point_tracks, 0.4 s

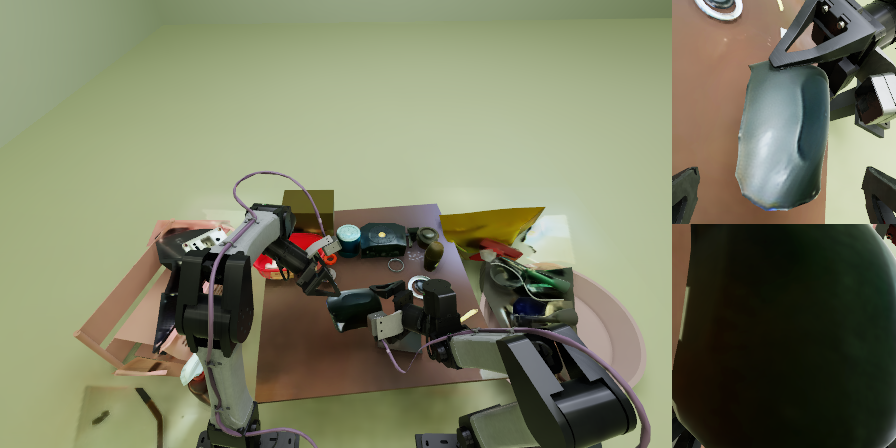R 99 202 806, -71 -10 70, -11 -96 -25, 85. L -12 142 771, 76 58 30, 20 23 -95, 90. Camera 818, -1 -70 -72
0: (418.8, 319.7, 0.722)
1: (377.5, 323.6, 0.819)
2: (374.3, 285.6, 0.793)
10: (290.7, 256.3, 0.735)
11: (335.8, 293.8, 0.718)
12: (327.1, 275.0, 0.823)

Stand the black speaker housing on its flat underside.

0: (418.7, 318.0, 0.722)
1: (377.2, 319.0, 0.817)
2: (374.6, 286.5, 0.794)
